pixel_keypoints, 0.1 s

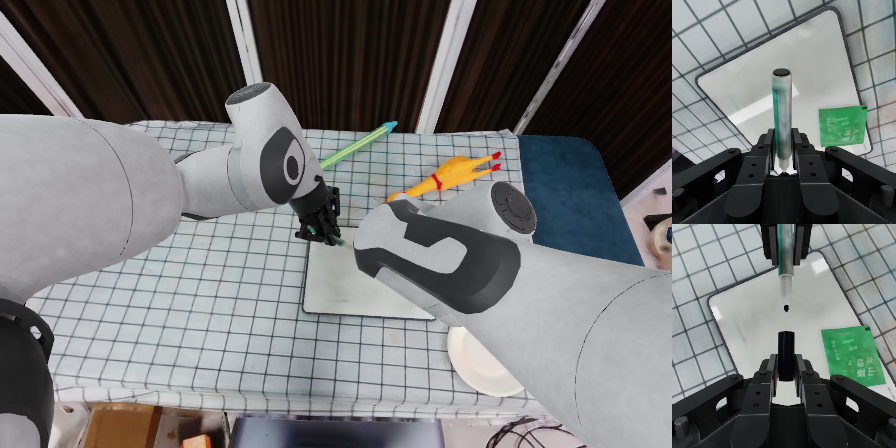R 94 74 711, -34 29 89, 49 -76 43, 15. L -10 22 735, 34 62 71, 48 -76 44, 14. Camera 792, 0 -49 -87

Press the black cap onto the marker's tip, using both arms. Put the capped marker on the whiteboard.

R580534492544561496547549488 L471457499497510495492523504
